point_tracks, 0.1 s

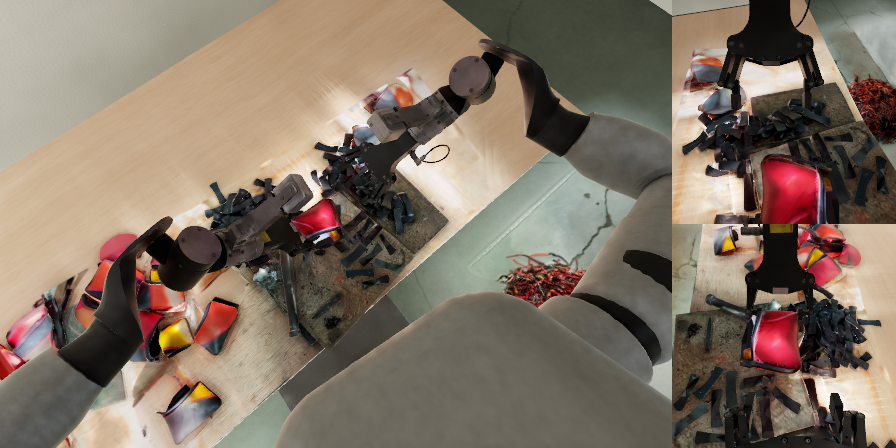R 39 -80 705, -70 56 45, -53 -82 19, 71. L -61 6 719, 55 -16 82, 55 81 -21, 49. Camera 834, 0 -32 -95
0: (406.6, 138.9, 0.651)
1: (369.9, 200.7, 0.697)
2: (343.6, 162.0, 0.714)
10: (258.4, 239.8, 0.621)
11: (313.6, 242.3, 0.712)
12: (294.3, 212.8, 0.726)

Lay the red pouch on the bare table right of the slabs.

0: (408.4, 141.2, 0.647)
1: (371.5, 203.2, 0.693)
2: (345.0, 164.2, 0.710)
10: (268.7, 230.4, 0.624)
11: (316.4, 224.9, 0.718)
12: (308.9, 213.5, 0.724)
